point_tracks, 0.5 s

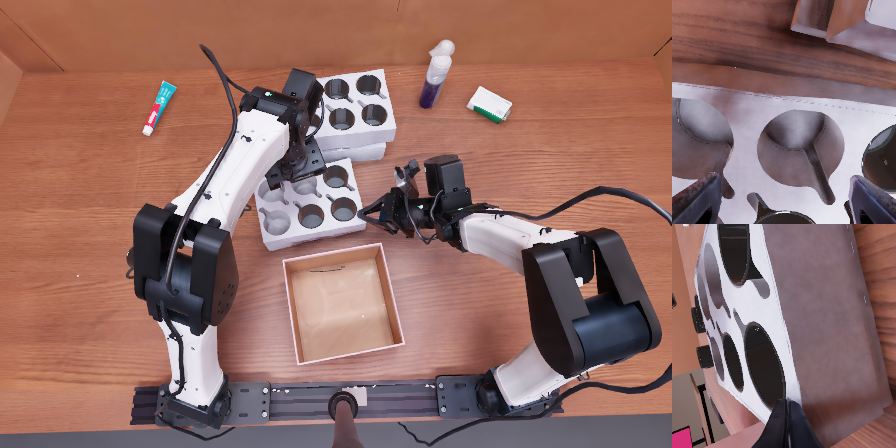R 58 -19 780, -83 1 55, 52 37 77, 0. L -76 -93 769, 2 23 97, 94 -33 6, 62. Camera 795, 0 -33 -94
0: (422.5, 213.3, 0.714)
1: (362.6, 212.6, 0.772)
2: (367.2, 216.5, 0.788)
10: (289.0, 151.5, 0.652)
11: (316.8, 170.0, 0.771)
12: (277.3, 183.6, 0.766)

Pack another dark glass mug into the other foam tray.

0: (421.8, 216.6, 0.718)
1: (363.1, 216.5, 0.780)
2: (367.9, 220.5, 0.795)
10: (207.6, 171.6, 0.632)
11: (241.5, 171.2, 0.758)
12: (214.2, 212.2, 0.743)
